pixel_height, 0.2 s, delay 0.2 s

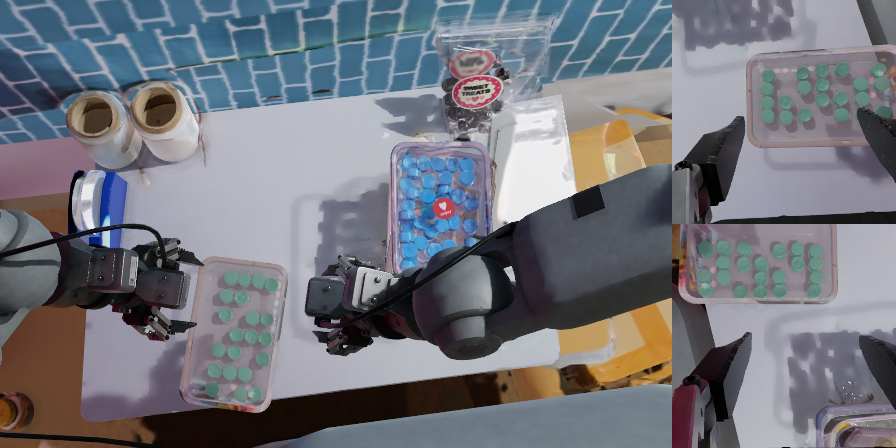R -17 1041 139, -43 89 13, 13 -9 99, 71. L -177 1043 152, 44 90 3, -9 8 -99, 70. Camera 1221, 0 97 23, 100 0 0

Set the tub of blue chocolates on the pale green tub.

R366279195500498499499 L238269194501499499499
